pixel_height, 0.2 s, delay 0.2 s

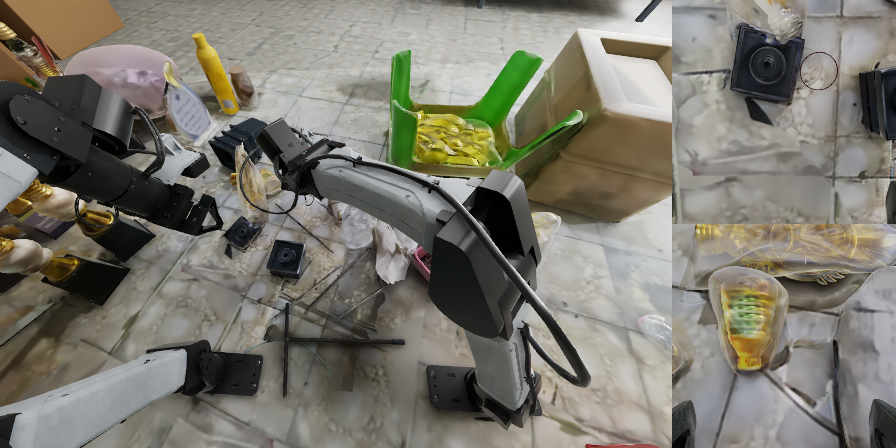R -72 428 383, -4 74 67, 99 13 -8, 82. L -276 343 217, 8 97 23, 95 -1 -31, 97. Camera 541, -2 87 50, 100 2 0

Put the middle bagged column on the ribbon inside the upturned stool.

R303167132513508508501 L194217198500500500501
